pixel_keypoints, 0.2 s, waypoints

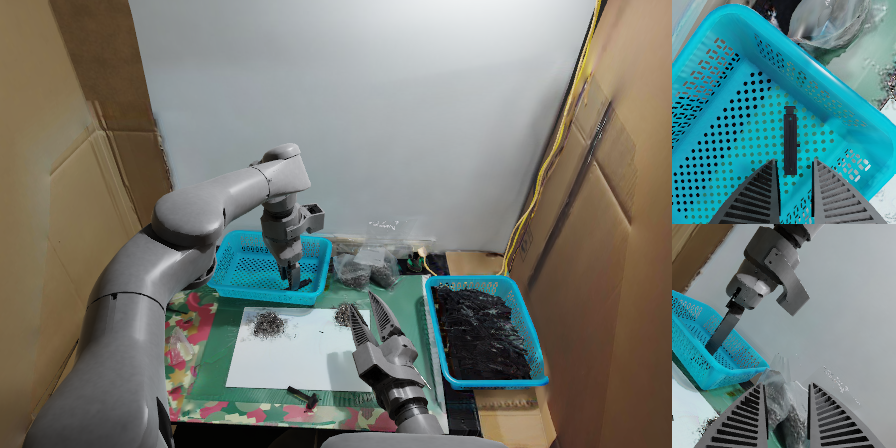R 57 164 949, -26 -60 76, 74 -63 -24, 40. L -112 136 1118, 0 69 72, 54 60 -58, 32. Camera 878, 0 -76 -65

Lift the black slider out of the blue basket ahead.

R548690500518631499538608501 L450538504460600502447575506
